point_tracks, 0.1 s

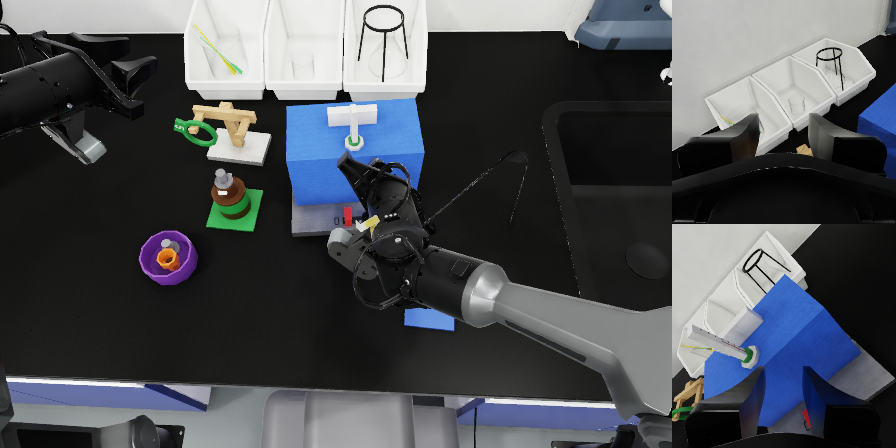R 67 -70 648, -2 -52 86, 74 57 36, 33. L -262 -217 588, 51 -55 67, 80 58 -13, 42. Camera 697, -4 -48 -87
0: (393.3, 217.0, 0.545)
1: (369.6, 163.5, 0.638)
2: (395.6, 185.9, 0.657)
10: (48.3, 89.3, 0.508)
11: (151.9, 70.0, 0.584)
12: (116.8, 44.8, 0.593)

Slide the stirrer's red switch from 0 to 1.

0: (371.6, 235.6, 0.570)
1: (348.8, 192.2, 0.673)
2: (381.0, 203.3, 0.682)
10: (45.5, 88.4, 0.511)
11: (147.4, 67.7, 0.588)
12: (111.0, 43.1, 0.595)
